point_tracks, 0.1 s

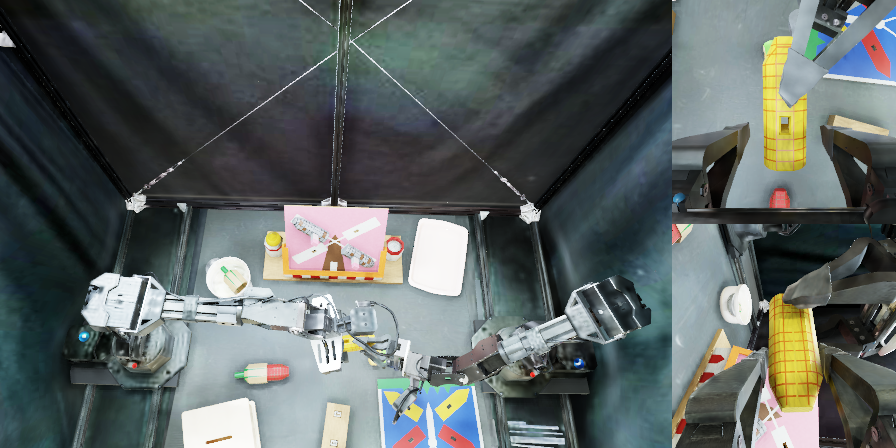R 49 260 1000, -96 -17 22, -11 -50 -86, 38. L 13 260 999, 40 42 82, 13 85 -51, 55. Camera 1244, 3 -43 -90
0: (413.9, 356.4, 0.974)
1: (359.6, 347.1, 1.025)
2: (357.9, 339.8, 0.975)
10: (318.4, 330.7, 0.901)
11: (344.4, 361.1, 0.980)
12: (339.6, 326.9, 1.018)

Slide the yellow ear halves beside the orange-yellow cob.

0: (413.9, 356.4, 0.973)
1: (359.1, 344.8, 1.008)
2: (358.5, 342.3, 0.991)
10: (318.5, 332.0, 0.903)
11: (344.1, 362.5, 0.982)
12: (339.2, 327.8, 1.021)
